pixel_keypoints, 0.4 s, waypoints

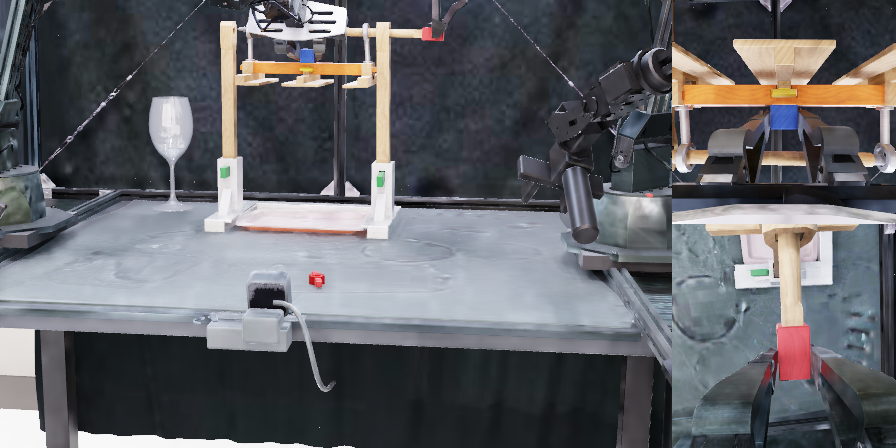R 159 -307 1571, -36 90 26, 18 -20 96, 19. L -46 -276 1604, 15 26 95, -99 -4 16, 24. Camera 321, 1 -98 -19

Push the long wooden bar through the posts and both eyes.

R624120501594210506595211495 L458197500466248498478248501
